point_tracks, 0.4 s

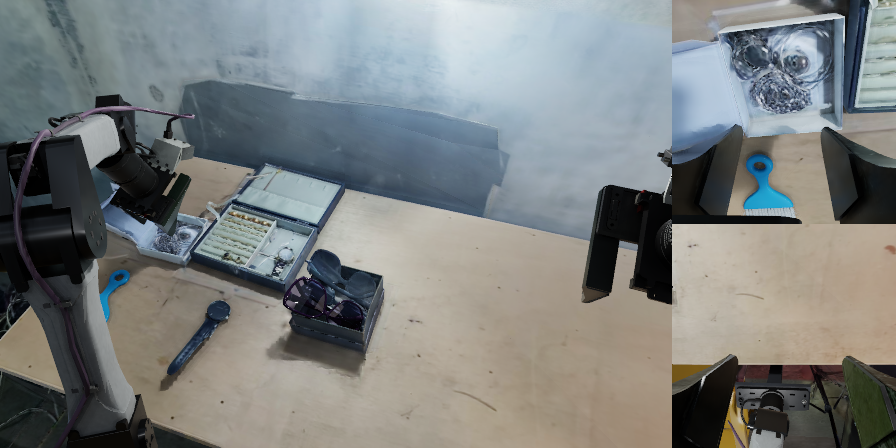R 305 78 479, 14 27 95, 95 24 -21, 87. L -336 -4 889, 15 39 91, 89 34 -29, 64. Camera 717, 0 -69 -72
0: (708.6, 282.7, 0.365)
1: (581.0, 286.7, 0.491)
2: (695.3, 316.0, 0.468)
10: (121.8, 193.1, 0.780)
11: (175.2, 229.8, 0.877)
12: (140.1, 214.4, 0.902)

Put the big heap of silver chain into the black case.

10: (122.9, 196.9, 0.786)
11: (178.3, 231.7, 0.881)
12: (144.1, 216.9, 0.909)
